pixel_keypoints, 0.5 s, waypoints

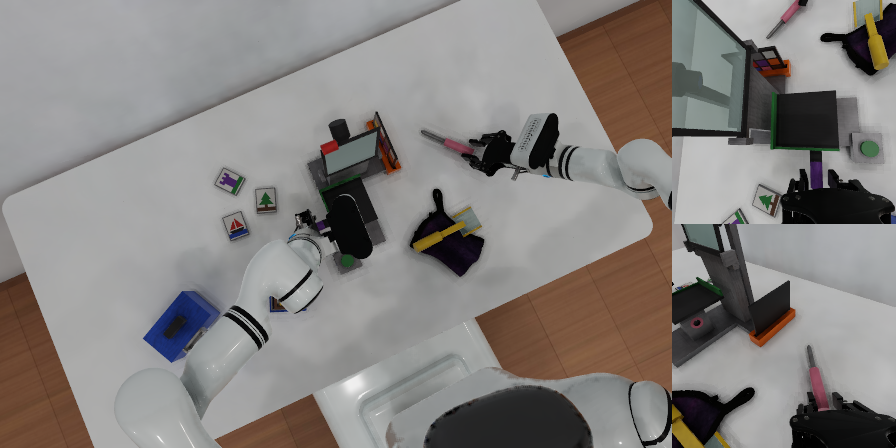R 270 -145 1086, -61 -20 77, 43 -90 10, 27. L -39 9 1004, 5 -19 98, 38 91 16, 30. Camera 1087, 1 -12 -99

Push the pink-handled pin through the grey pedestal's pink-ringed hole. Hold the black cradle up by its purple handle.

R682400508627404508635377507 L473527518485522516476488517
